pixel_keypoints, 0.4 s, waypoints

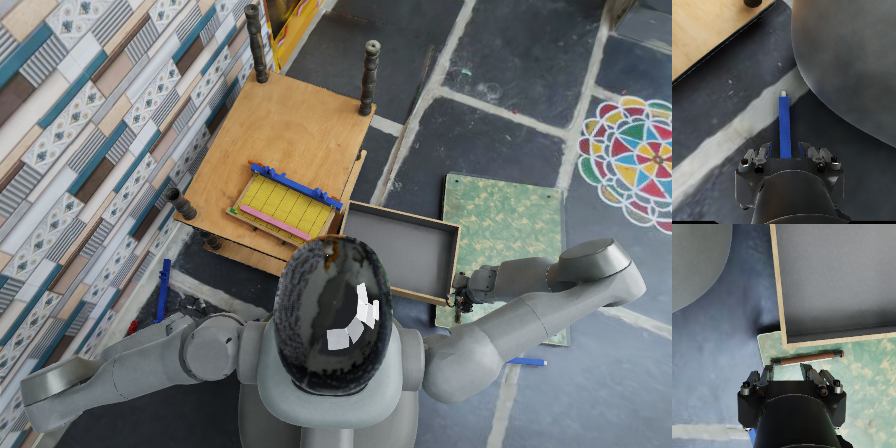R 422 267 1359, 3 35 94, 32 -89 33, 41. L -376 375 1401, 23 24 94, 43 84 -32, 44. Camera 1533, 2 -36 -93

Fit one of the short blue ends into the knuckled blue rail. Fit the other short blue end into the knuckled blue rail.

R642621512631646509635615511 L376662502397676501390647503
